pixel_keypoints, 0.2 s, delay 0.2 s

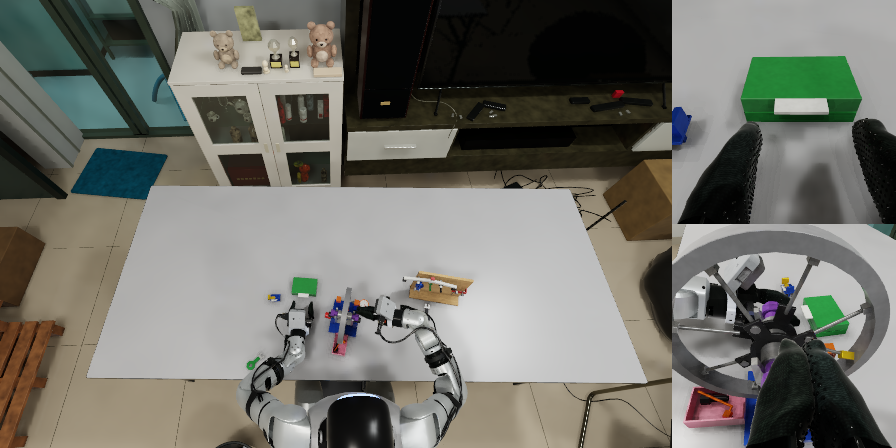R 71 260 1016, -93 -8 37, 27 -84 47, 0. L -114 271 1150, 6 -71 70, 100 5 -3, 48. Camera 1169, 0 -49 -87

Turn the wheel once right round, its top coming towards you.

R561627529522622526523612526 L462668500478620500456618500
